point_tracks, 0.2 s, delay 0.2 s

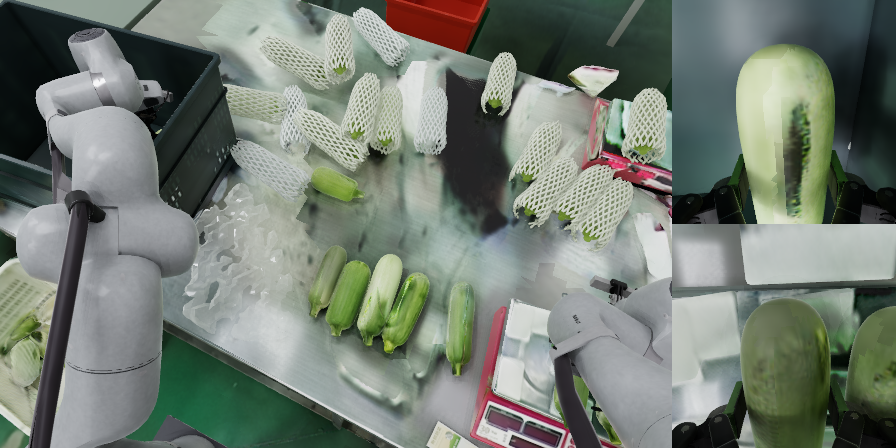R 490 266 881, 0 48 88, 93 32 -18, 72. L -472 -170 1106, 2 56 83, 94 28 -22, 68. Camera 1032, 0 -48 -88
0: (606.0, 339.0, 0.776)
1: (551.1, 344.7, 0.889)
2: (597.1, 361.3, 0.873)
10: (134.1, 123.1, 1.007)
11: (167.8, 162.5, 1.097)
12: (139.1, 154.1, 1.116)

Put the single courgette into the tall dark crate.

0: (606.8, 338.2, 0.774)
1: (551.7, 343.9, 0.888)
2: (597.8, 360.5, 0.872)
10: (134.0, 123.1, 1.007)
11: (161.0, 160.6, 1.101)
12: (145.5, 156.1, 1.111)
